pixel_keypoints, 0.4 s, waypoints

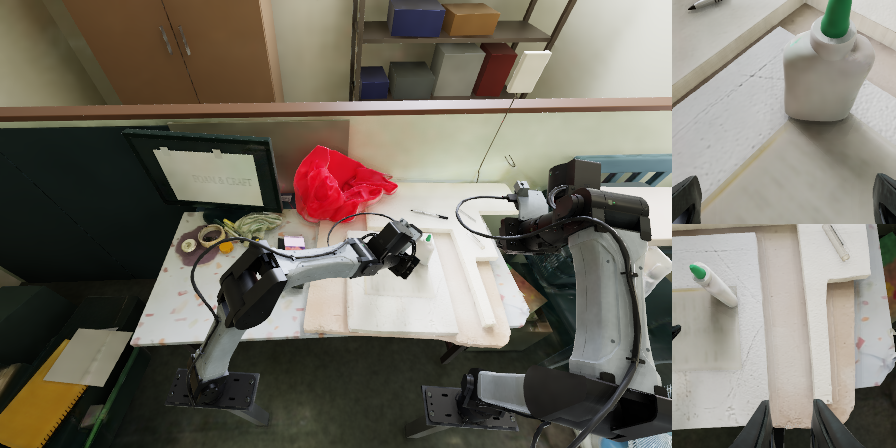R 373 41 620, 1 23 97, 100 5 -2, 21. L 191 84 819, 55 1 84, 68 58 -45, 84. Camera 814, 1 -65 -76

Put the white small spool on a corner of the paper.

R707511500657527500679528500 L486526491522537499493508498
